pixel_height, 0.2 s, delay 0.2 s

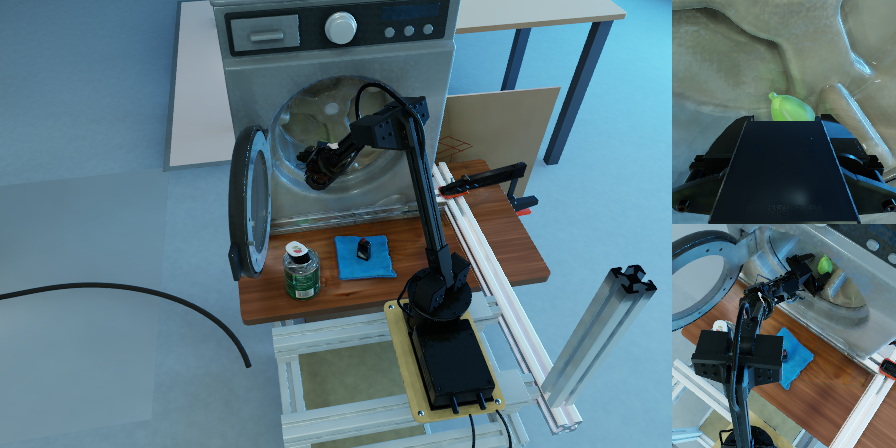R -26 679 856, 4 39 92, 99 12 -10, 43. Camera 806, 0 72 70, 100 0 0

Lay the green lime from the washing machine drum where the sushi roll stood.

R324155125498498499499
